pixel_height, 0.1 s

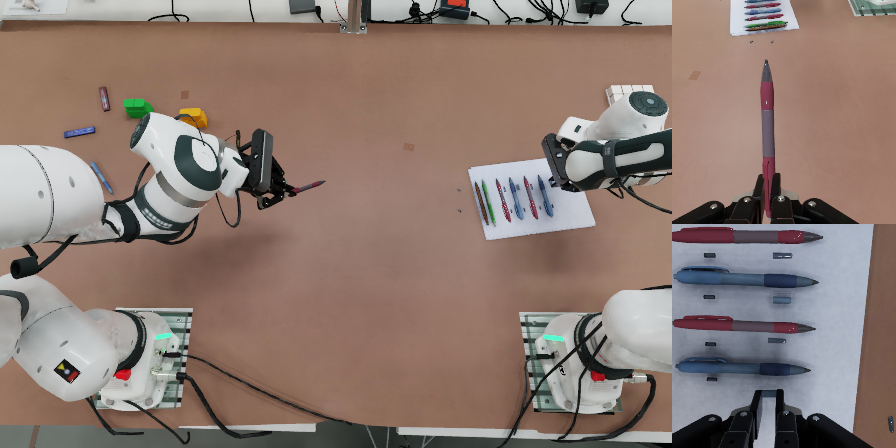R 604 1000 459, 1 100 -1, -16 1 99, 15. L -103 860 368, 65 76 1, -1 2 -100, 9. Camera 1038, 0 95 32, 100 0 0

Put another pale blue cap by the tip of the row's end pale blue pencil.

R552181030501503501485 L297190164492494498491
